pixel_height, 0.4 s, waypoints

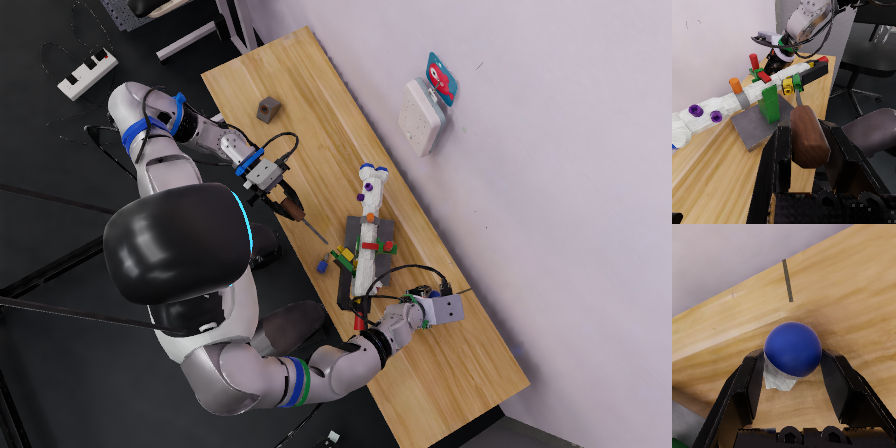R 200 1040 122, 48 82 30, 18 24 -95, 45. L -78 895 277, 70 34 -63, -68 3 -73, 22. Camera 1067, 0 96 27, 100 0 0

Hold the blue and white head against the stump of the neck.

R414306062514517543455 L295211172500500500478
